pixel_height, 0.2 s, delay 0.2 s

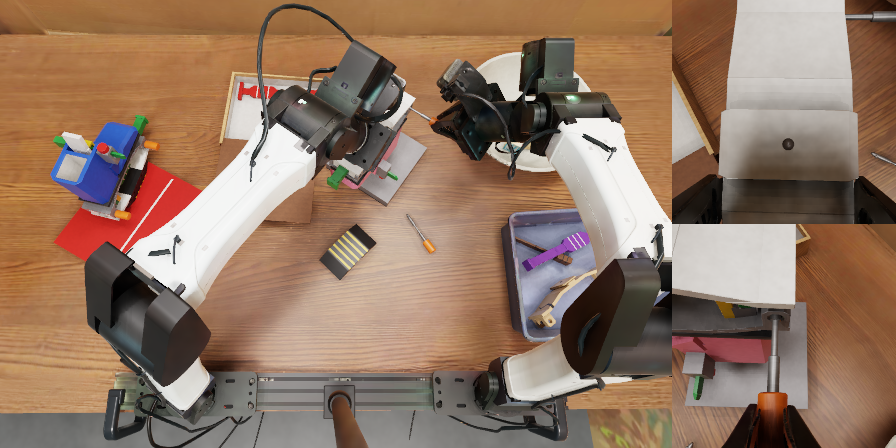R 180 624 371, -56 73 40, 57 -2 82, 13. L 52 602 337, 30 85 44, 82 1 -57, 56. Camera 816, 1 95 30, 100 -1 0

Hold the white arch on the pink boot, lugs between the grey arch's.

R428117193499500503487 L365135214500500500459
